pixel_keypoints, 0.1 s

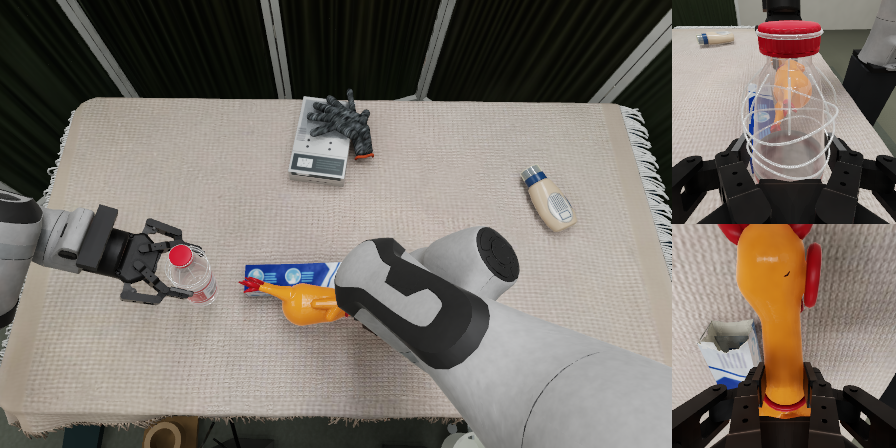R 45 143 752, -43 34 84, -1 93 -38, 30. L -246 81 706, 87 30 38, -13 91 -40, 62. Camera 844, 1 -37 -93

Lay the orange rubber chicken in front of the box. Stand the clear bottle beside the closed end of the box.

R539673477505677472506694487 L286533539356576530363542505
